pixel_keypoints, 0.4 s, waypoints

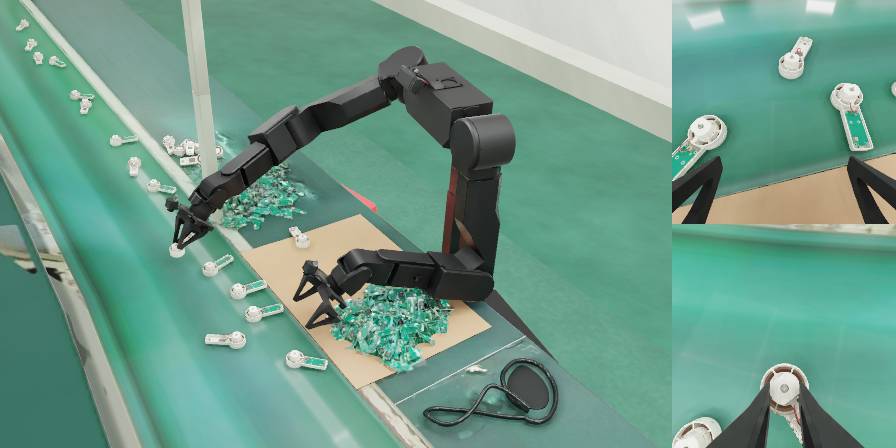R -419 51 1956, -56 83 7, -59 -46 66, 21. L -75 205 1731, -76 64 13, -33 -54 77, 99. Camera 1213, 0 -83 -56

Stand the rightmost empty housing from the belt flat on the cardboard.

R367467499345527500340518498
